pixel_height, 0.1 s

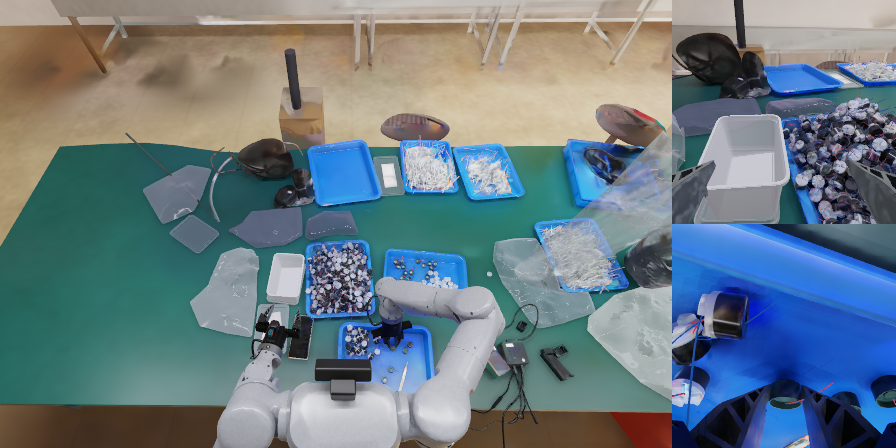R 181 1348 380, 11 91 -41, 97 0 26, 18. L -183 1181 457, 17 26 95, 99 -2 -17, 83. Camera 1368, -1 83 56, 100 1 0

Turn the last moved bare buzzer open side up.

R392347018500500500493
